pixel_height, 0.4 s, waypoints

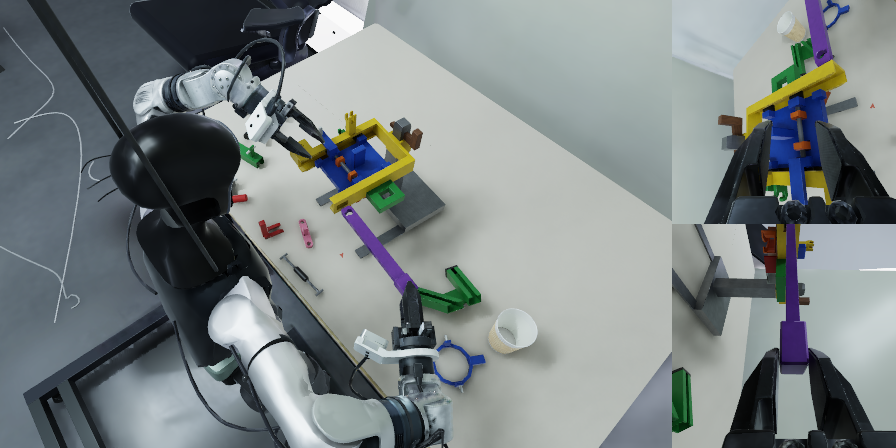R 119 617 253, -1 -1 100, -1 -100 -1, 18. L -40 539 486, 77 52 -37, -63 72 -30, 31. Camera 824, 0 85 52, 100 0 0

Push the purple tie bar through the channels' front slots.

R409289205499500501482 L312147285500500500501
